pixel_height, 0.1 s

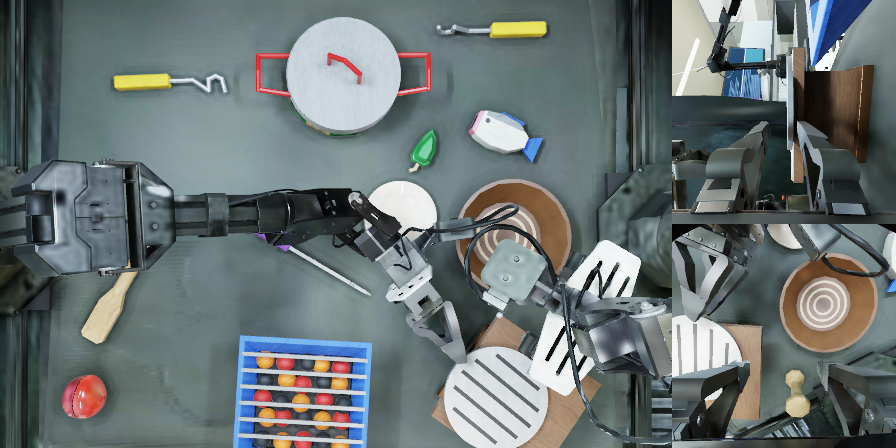R 242 678 -74, -4 100 2, 51 1 86, 64. L 152 740 -135, 64 -1 -77, 2 100 0, 26. Camera 844, 1 100 3, 100 -1 0

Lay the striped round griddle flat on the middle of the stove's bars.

R548282162501500499501 L455353095500500502501
